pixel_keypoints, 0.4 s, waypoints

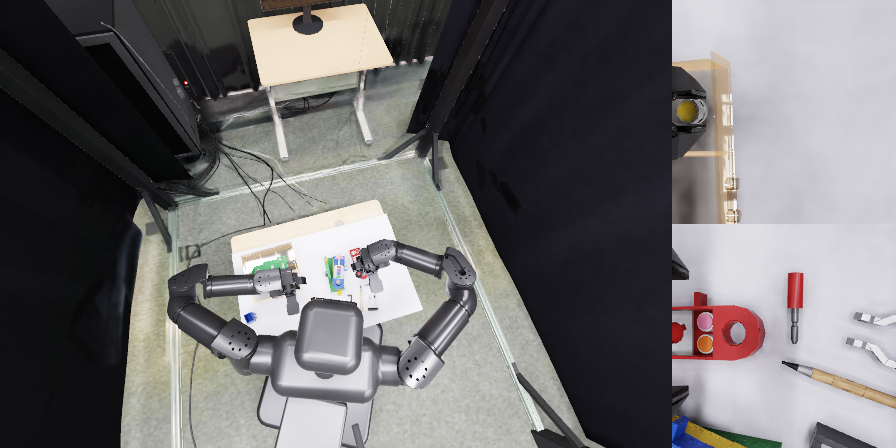R 122 192 1229, -6 27 96, -95 28 -14, 75. L -199 282 1226, -4 32 95, -98 19 -11, 20. Camera 1294, 2 -38 -92

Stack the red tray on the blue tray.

R531567532535568528519575529 L454587500455593500460591499
